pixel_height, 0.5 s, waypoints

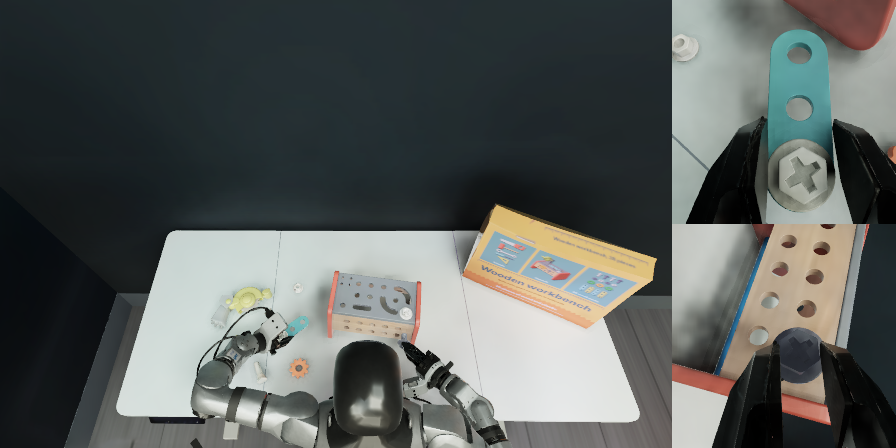R 161 1043 324, -62 30 73, -23 -95 20, 21. L -158 1098 388, 58 65 49, 60 7 -80, 34. Camera 1172, -2 82 57, 100 2 0

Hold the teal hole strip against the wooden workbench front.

R406348130500500500479 L318342125553538515466
